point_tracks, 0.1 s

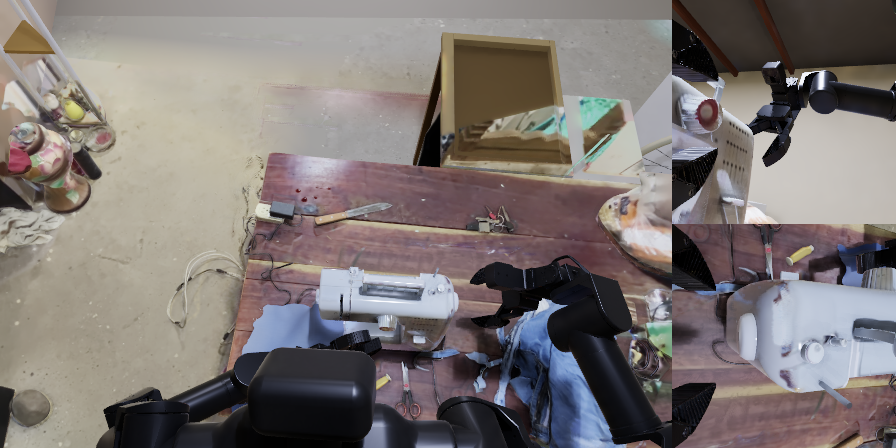R 321 179 1132, -47 30 83, 7 -92 37, 80. L 80 261 1102, 87 -43 -24, 43 43 79, 60. Camera 1315, 0 -45 -89
0: (515.1, 291.7, 1.032)
1: (475.9, 323.3, 1.113)
2: (474.2, 280.4, 1.151)
10: (325.5, 359.7, 1.131)
11: (378.2, 344.5, 1.134)
12: (365.0, 335.8, 1.071)

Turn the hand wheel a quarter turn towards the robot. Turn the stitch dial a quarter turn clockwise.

0: (515.1, 291.7, 1.032)
1: (475.9, 323.1, 1.113)
2: (474.2, 280.6, 1.150)
10: (325.5, 359.7, 1.131)
11: (378.1, 344.5, 1.134)
12: (365.1, 335.8, 1.071)
